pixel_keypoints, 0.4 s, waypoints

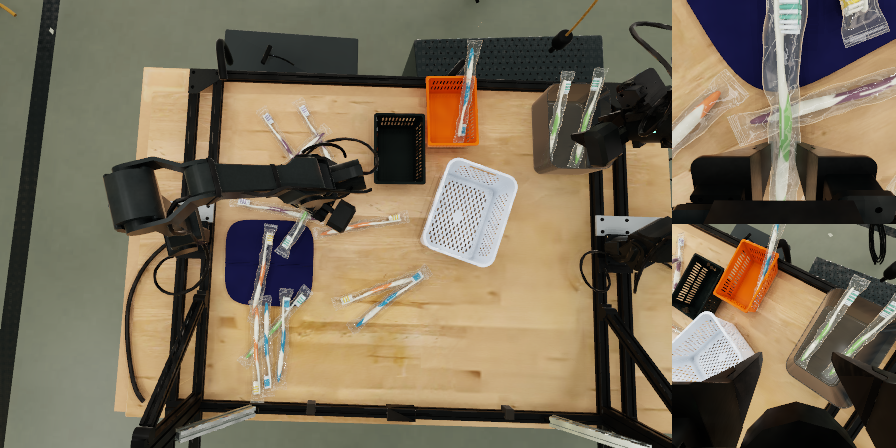R 464 -172 704, -34 -18 92, 85 -49 22, 67. L -53 -42 867, -1 11 99, -86 -50 5, 17. Camera 873, 0 -10 -100

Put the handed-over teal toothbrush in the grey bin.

R826400438726441409742367422 L474457500472468500480475501
